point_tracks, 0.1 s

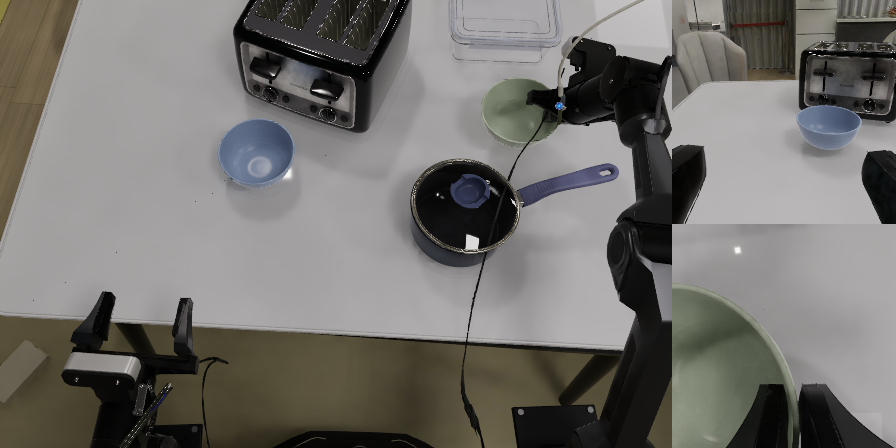R 373 -183 969, -9 2 100, 98 17 9, 4. L -247 107 742, 6 -88 47, 100 7 0, 82. Camera 903, -1 -40 -91
0: (593.9, 98.8, 0.850)
1: (548.8, 114.7, 0.968)
2: (562.5, 117.3, 0.970)
10: (124.2, 400.7, 0.686)
11: (185.1, 308.8, 0.742)
12: (106.9, 303.1, 0.742)

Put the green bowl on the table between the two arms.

0: (596.4, 96.8, 0.843)
1: (552.2, 112.4, 0.961)
2: (563.5, 114.6, 0.963)
